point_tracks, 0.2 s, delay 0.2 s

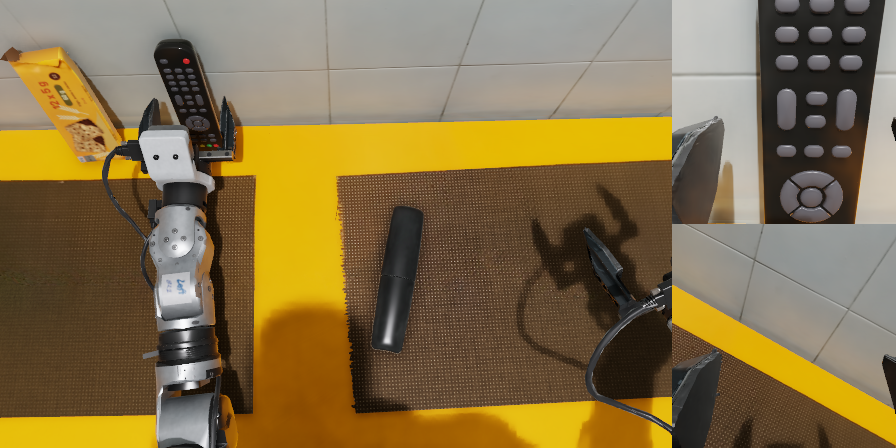R 276 -5 505, -32 -80 51, 87 -46 -16, 79. L -175 -140 654, -3 -96 28, 100 -3 0, 78. Camera 701, 0 -25 -97
0: (725.0, 336.1, 0.444)
1: (584.8, 243.0, 0.513)
2: (688.6, 193.5, 0.497)
10: (184.7, 202.1, 0.620)
11: (230.5, 105.6, 0.654)
12: (148.7, 108.2, 0.654)

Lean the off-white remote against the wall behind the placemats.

0: (725.4, 336.0, 0.444)
1: (584.9, 243.1, 0.513)
2: (688.9, 193.2, 0.497)
10: (194.8, 231.9, 0.595)
11: (255.7, 135.1, 0.626)
12: (168.2, 124.8, 0.623)
